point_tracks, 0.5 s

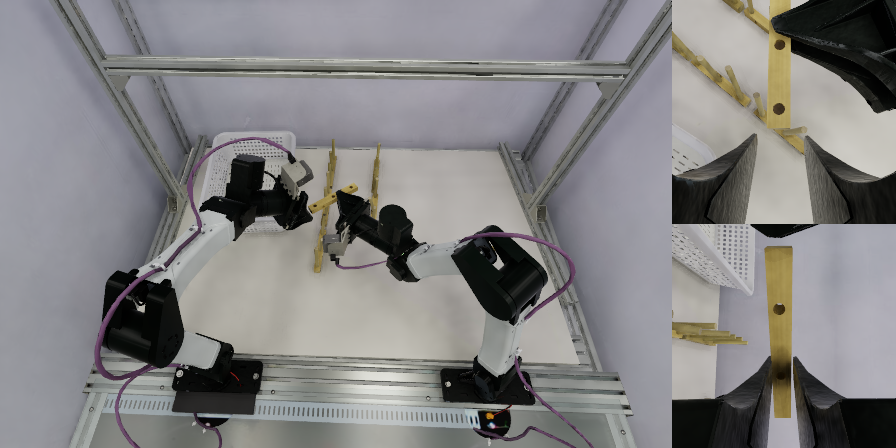R 8 -66 926, -79 -48 38, -4 -58 -81, 14. L -73 -32 899, 74 -10 66, 54 68 -50, 36. Camera 928, -1 -56 -83
0: (379.3, 220.7, 0.881)
1: (339.4, 202.0, 0.940)
2: (339.0, 193.3, 0.913)
10: (262.4, 215.2, 0.819)
11: (311.6, 218.8, 0.885)
12: (300.0, 203.4, 0.913)

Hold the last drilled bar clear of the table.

0: (379.3, 220.7, 0.881)
1: (339.3, 200.3, 0.935)
2: (339.1, 195.2, 0.918)
10: (268.8, 210.6, 0.824)
11: (317.5, 212.8, 0.888)
12: (305.6, 197.7, 0.916)
